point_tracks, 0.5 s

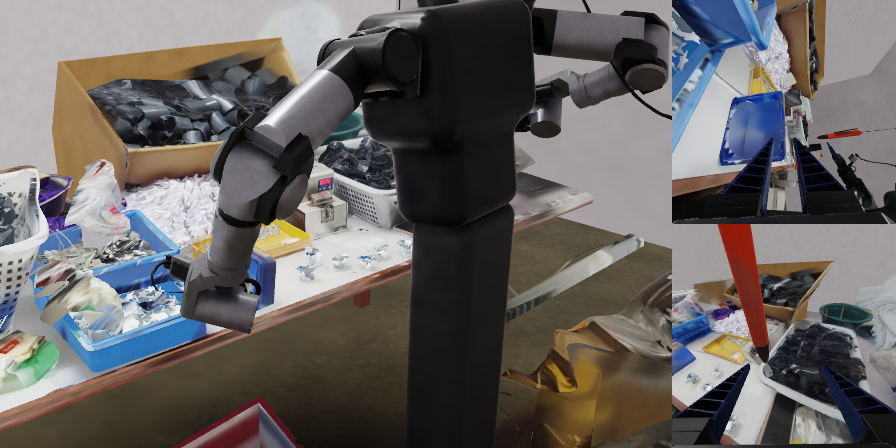R 225 -225 1982, -86 5 51, 46 -33 82, 103. L -195 68 1642, -5 -25 97, 24 -94 -23, 31. Camera 816, 0 -92 -38
0: (478.6, 123.3, 1.922)
1: (420.8, 135.4, 1.932)
2: (440.1, 123.0, 2.033)
10: (232.5, 277.9, 1.526)
11: (239.4, 246.8, 1.636)
12: (233.9, 270.8, 1.647)

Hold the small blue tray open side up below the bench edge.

10: (227.9, 276.0, 1.532)
11: (236.5, 244.6, 1.642)
12: (231.9, 268.4, 1.654)
